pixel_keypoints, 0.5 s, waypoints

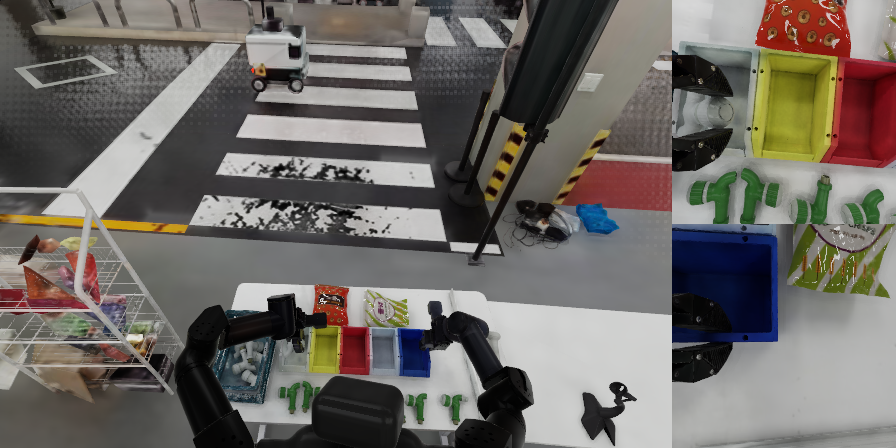R 370 505 1357, 0 56 83, 100 4 -2, 10. L -137 468 1301, 10 67 74, 5 74 -67, 39. Camera 1386, 1 -70 -72

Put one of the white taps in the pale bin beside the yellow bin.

R597671500588683500592684500 L461672539466698540466682533
